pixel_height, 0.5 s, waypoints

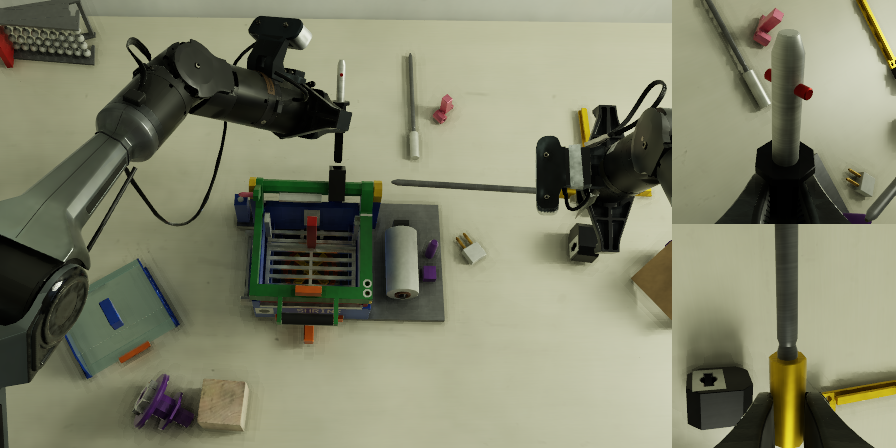R 322 727 381, 0 96 27, 4 -27 96, 15. L 24 688 452, 70 67 26, 69 -53 -50, 14. Camera 849, 3 91 42, 100 -4 0

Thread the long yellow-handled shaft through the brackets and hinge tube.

R572194107499497497485 L334119161500500500486
